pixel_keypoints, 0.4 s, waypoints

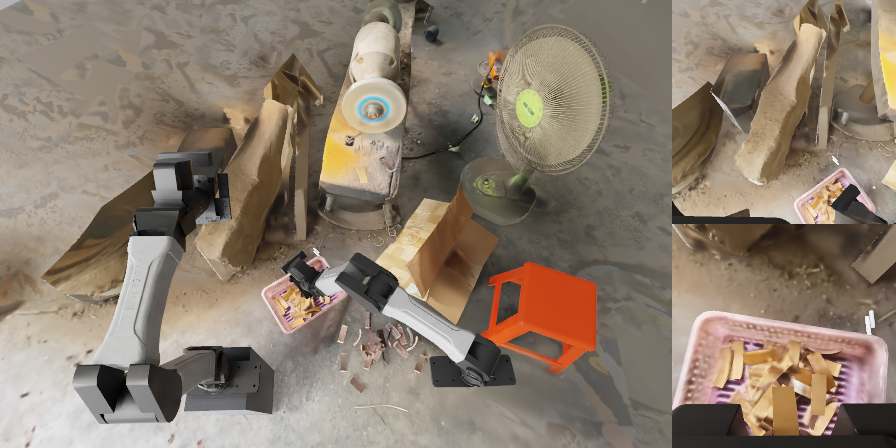R -101 237 1288, -35 9 93, 72 -60 33, 19. L -286 -33 816, -5 -31 95, 100 -2 4, 73. Camera 1402, 2 -49 -87

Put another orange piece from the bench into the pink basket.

R483615553471611551475607545 L358503500396478500355479500
